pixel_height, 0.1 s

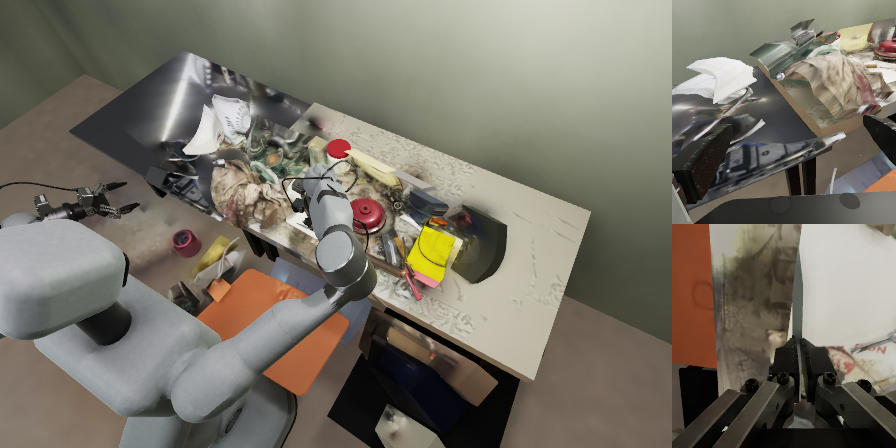R -86 1045 594, -10 99 5, 43 0 90, 7. L -677 909 653, 75 27 61, 62 4 -78, 100. Camera 1099, 0 86 51, 100 0 0

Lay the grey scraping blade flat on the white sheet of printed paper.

R309222037500501500493
